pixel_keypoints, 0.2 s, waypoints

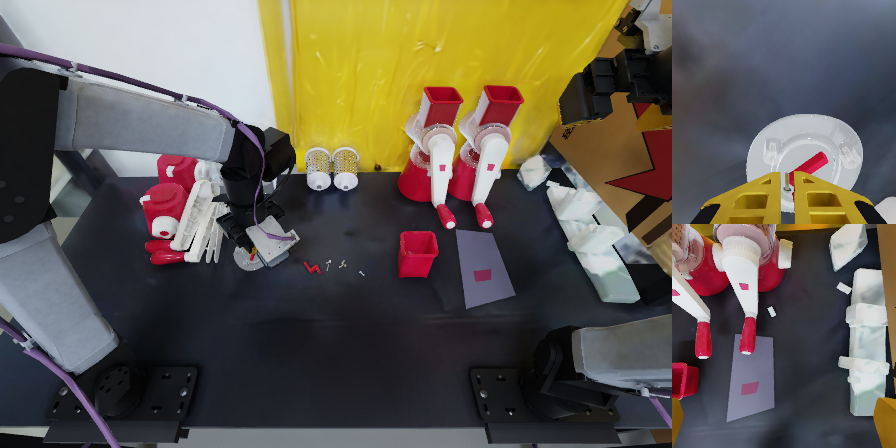R 360 -138 407, 1 23 97, 100 3 -2, 93. L -151 43 597, -4 66 75, -74 48 -47, 2. Camera 526, 1 -63 -78

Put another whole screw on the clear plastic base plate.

R867240499 L407459485417526496424520490
